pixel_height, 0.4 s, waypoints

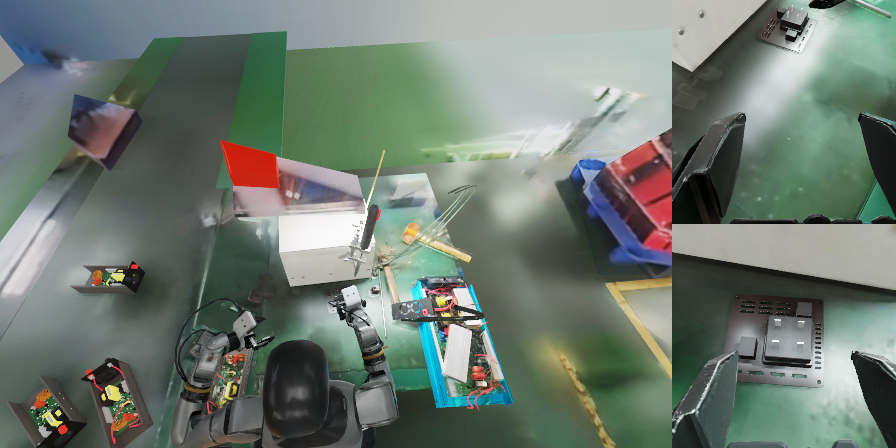R 18 996 441, -25 65 72, 95 0 33, 65. L -229 907 317, 68 53 51, 61 -2 -80, 62. Camera 1074, -2 78 62, 100 2 0

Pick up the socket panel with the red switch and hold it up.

R346302061500500501499 L267328167500500500501
